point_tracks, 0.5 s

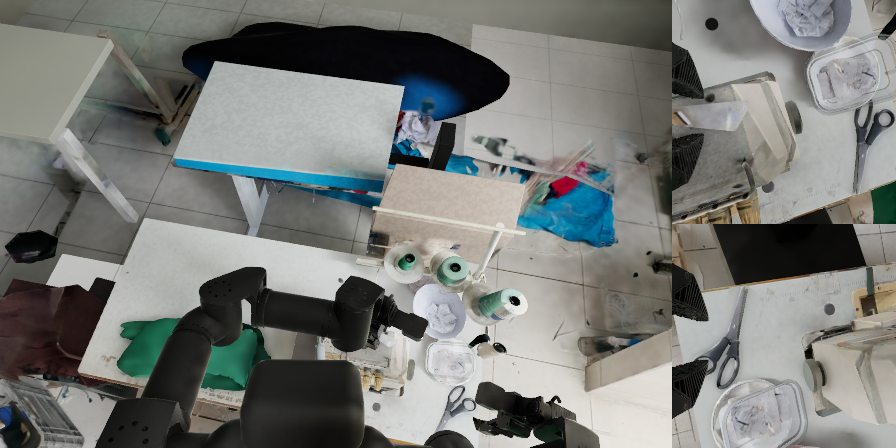R 354 464 1097, -29 33 90, 38 -82 42, 36. L 115 294 1169, 17 52 84, -46 79 -40, 32. Camera 1401, 0 -46 -89
0: (509.8, 414.1, 0.989)
1: (476.0, 422.7, 1.085)
2: (481.6, 400.1, 1.109)
10: (375.5, 319.9, 1.068)
11: (375.5, 344.4, 1.158)
12: (383.8, 326.7, 1.179)

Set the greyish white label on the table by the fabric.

10: (375.6, 320.2, 1.068)
11: (377.2, 342.3, 1.160)
12: (383.0, 329.9, 1.175)
